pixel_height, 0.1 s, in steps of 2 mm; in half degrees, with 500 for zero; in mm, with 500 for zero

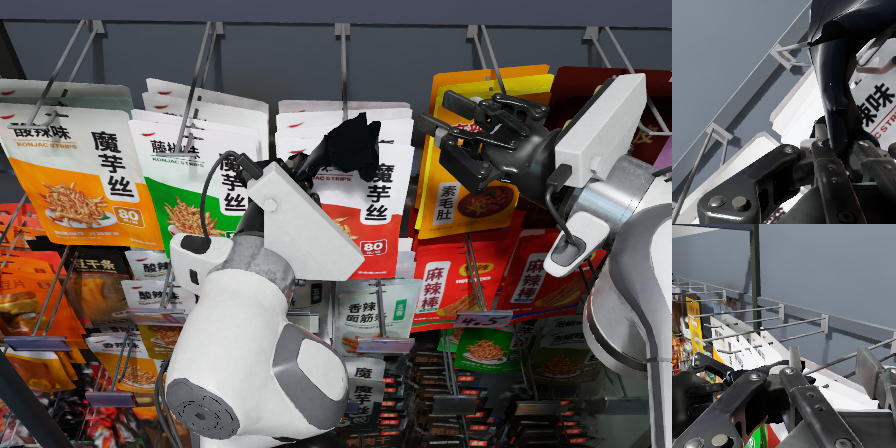R 118 427 528, -77 -1 64, 64 0 77, 45. L -36 541 563, 20 9 98, 65 73 -20, 10. Camera 1326, 1 76 65, 100 -2 0

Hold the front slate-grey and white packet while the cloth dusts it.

R440112449500500500499 L299165392500500500490
